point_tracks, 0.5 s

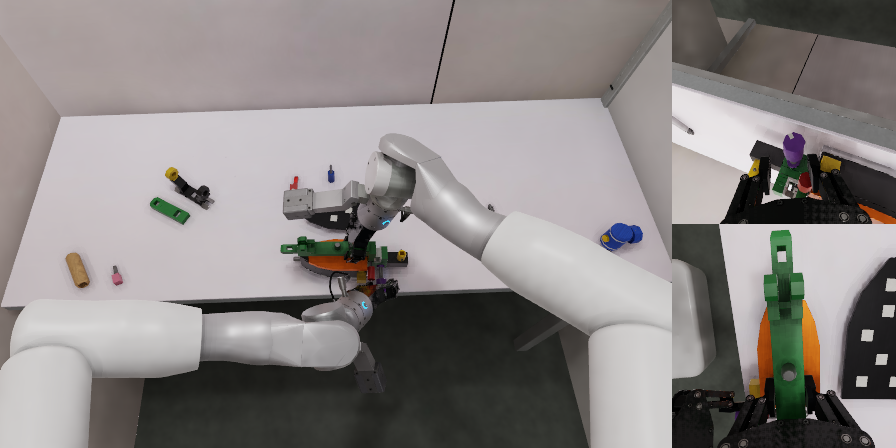R 24 46 862, -23 43 87, 0 -89 45, 26. L 84 117 865, 36 -14 92, -91 18 38, 36. Camera 867, -1 -47 -88
0: (367.7, 220.5, 0.757)
1: (349.1, 259.8, 0.851)
2: (348.8, 237.5, 0.872)
10: (360.6, 304.7, 0.755)
11: (366.9, 287.6, 0.876)
12: (394.5, 283.9, 0.855)

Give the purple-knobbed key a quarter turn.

0: (367.9, 220.7, 0.757)
1: (349.1, 253.5, 0.857)
2: (349.0, 243.8, 0.866)
10: (339.0, 309.7, 0.774)
11: (363.5, 291.4, 0.887)
12: (386.9, 285.3, 0.852)
